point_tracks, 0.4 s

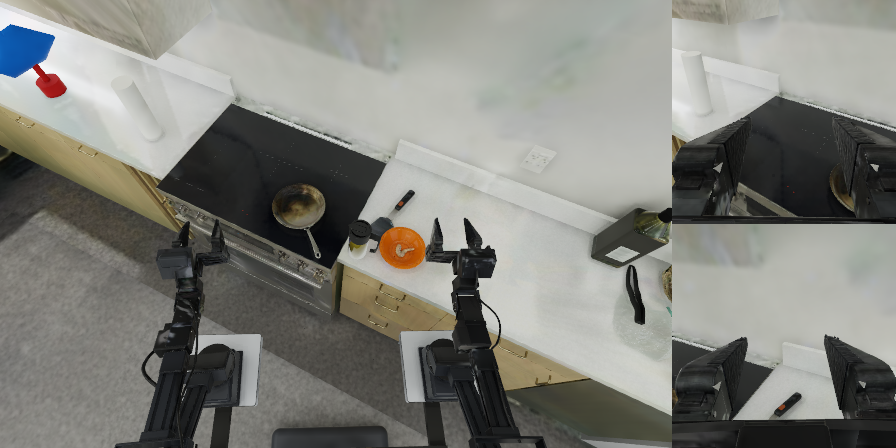R 285 -5 869, 1 -89 46, 100 2 2, 66. L -329 1 867, -8 -86 51, 100 -8 3, 66. Camera 1205, 2 -48 -88
0: (458.7, 268.1, 0.814)
1: (434.1, 221.8, 0.869)
2: (468.6, 222.5, 0.870)
10: (196.3, 269.4, 0.805)
11: (219.8, 223.1, 0.868)
12: (184.8, 225.8, 0.866)

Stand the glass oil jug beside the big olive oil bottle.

0: (451.4, 271.1, 0.832)
1: (433.9, 226.1, 0.888)
2: (451.6, 226.9, 0.893)
